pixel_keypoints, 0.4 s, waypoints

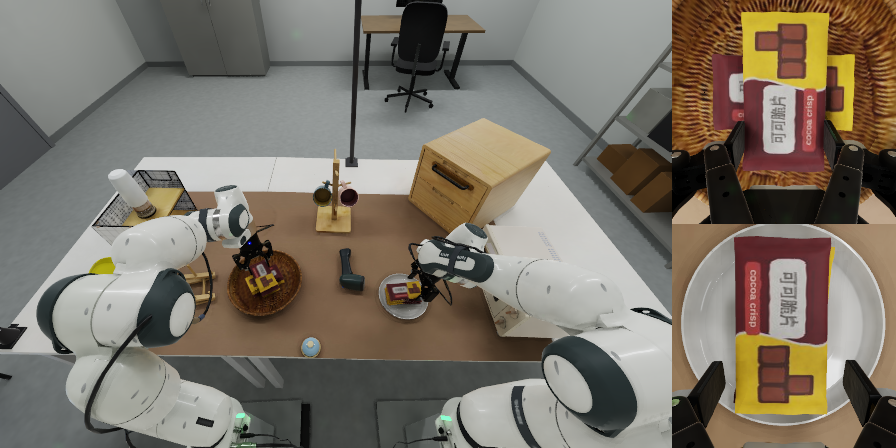R 287 241 1004, -32 65 69, -12 -75 65, 87. L -292 170 1033, 14 82 55, -84 39 -37, 66. Camera 964, -1 -65 -76

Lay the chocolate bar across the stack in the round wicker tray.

R595571499579609513574585487 L414531503411577499438558507
